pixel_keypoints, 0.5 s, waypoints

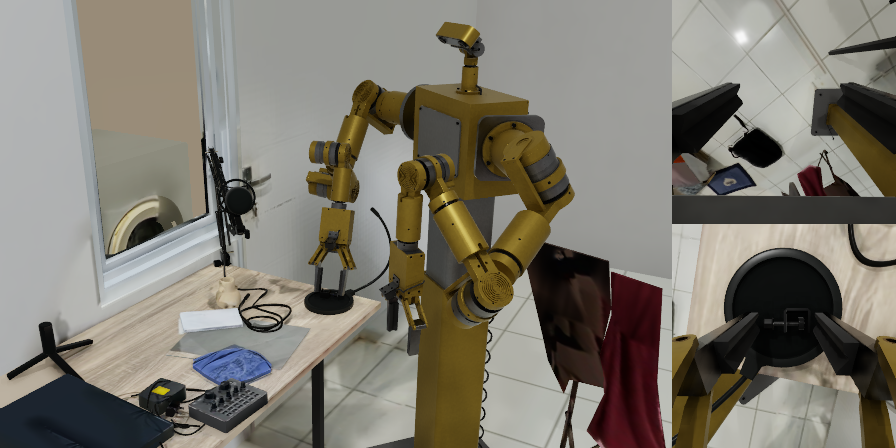R -18 182 1930, -11 99 1, -95 -11 31, 57. L 141 256 1512, -2 93 36, -34 -34 88, 91. Camera 865, 0 -94 -34

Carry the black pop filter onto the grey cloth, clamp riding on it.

R501520504507587503484581504 L568603500555660500577698500
